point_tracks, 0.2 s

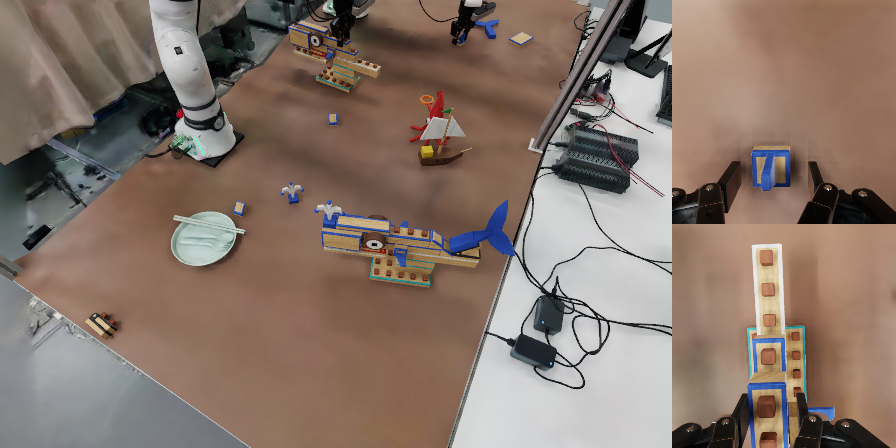R 28 -672 1349, 1 56 83, -54 70 -47, 42. L 550 -820 1639, 1 57 82, -80 50 -34, 59. Camera 901, -1 -57 -82
0: (344.0, 6.0, 1.250)
1: (348.1, 36.6, 1.364)
2: (339.1, 44.5, 1.334)
10: (467.3, 11.6, 1.540)
11: (453.4, 42.7, 1.625)
12: (465.6, 36.8, 1.652)

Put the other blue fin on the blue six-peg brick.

0: (345.1, 7.3, 1.256)
1: (349.2, 37.9, 1.369)
2: (340.6, 45.7, 1.339)
10: (468.0, 12.9, 1.543)
11: (454.2, 44.0, 1.628)
12: (466.3, 38.0, 1.655)
